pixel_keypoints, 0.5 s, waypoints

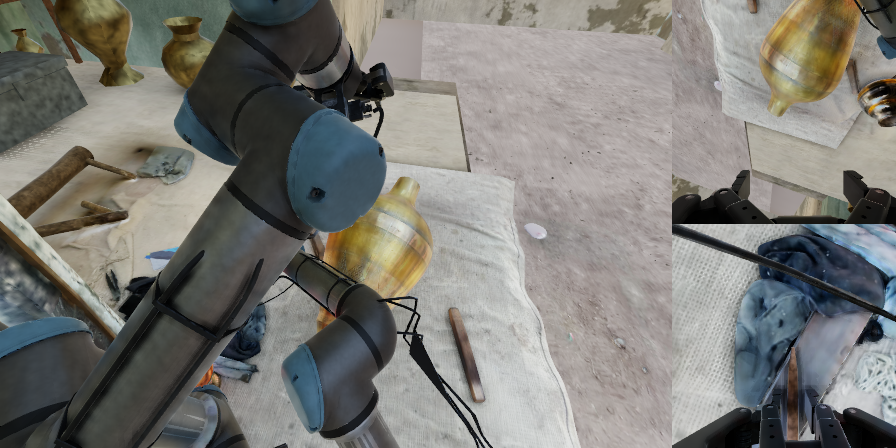R -315 275 1057, -2 71 71, -97 16 -18, 26. L 30 -203 544, 28 0 96, -95 12 27, 88. Camera 981, 1 -71 -71

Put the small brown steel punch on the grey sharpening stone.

R399579469418606474395614469
